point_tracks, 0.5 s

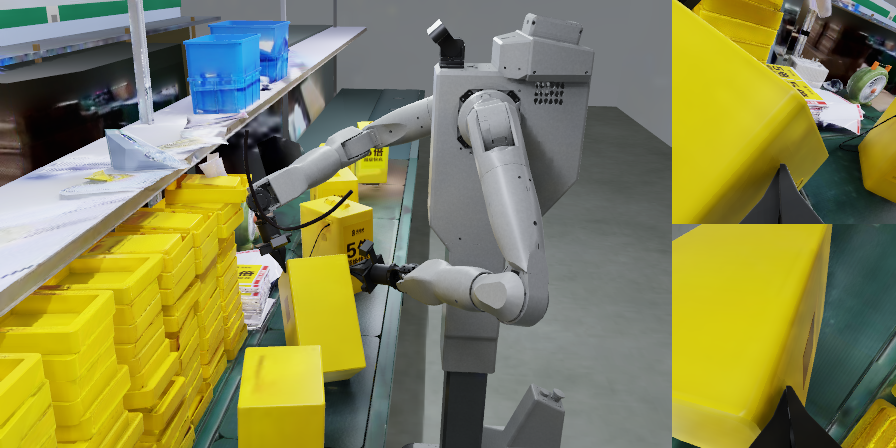R -149 128 1949, 34 93 12, -90 36 -23, 0. L 43 136 1989, -79 -6 61, 53 -57 63, 0. Base. Camera 1153, 0 -94 -34
0: (269.1, 229.9, 1.934)
1: (287.2, 267.6, 1.951)
2: (280.8, 270.3, 1.946)
10: (384.9, 275.0, 1.916)
11: (352.4, 268.5, 1.995)
12: (348.8, 272.7, 1.983)
base: (0.000, 0.000, 0.000)

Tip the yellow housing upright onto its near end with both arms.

0: (270.8, 238.5, 1.896)
1: (291.0, 276.9, 1.890)
2: (284.4, 279.6, 1.884)
10: (392.0, 279.7, 1.850)
11: (358.4, 276.9, 1.932)
12: (354.8, 280.9, 1.918)
